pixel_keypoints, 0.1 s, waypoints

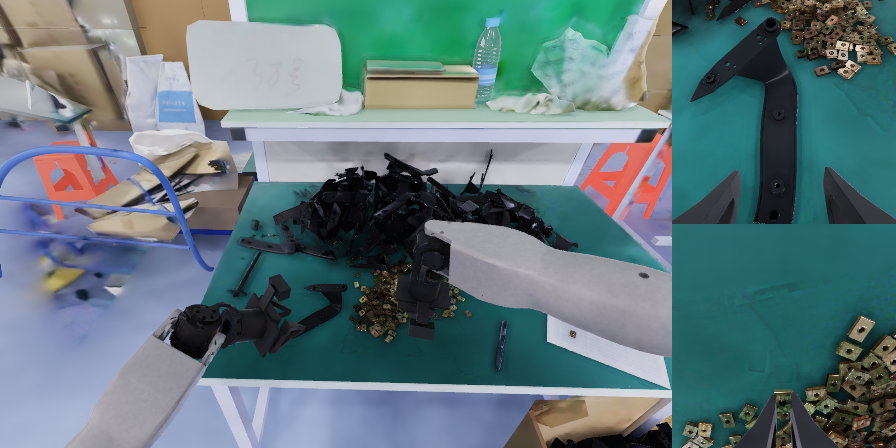R 172 203 710, 1 79 61, -97 -14 19, 9. L -90 203 695, 65 15 74, 58 53 -62, 51. Base. Camera 634, 0 -79 -61

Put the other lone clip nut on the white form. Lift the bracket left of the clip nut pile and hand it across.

R589583500584643501574640499 L416654536472670523455630530 B500500500
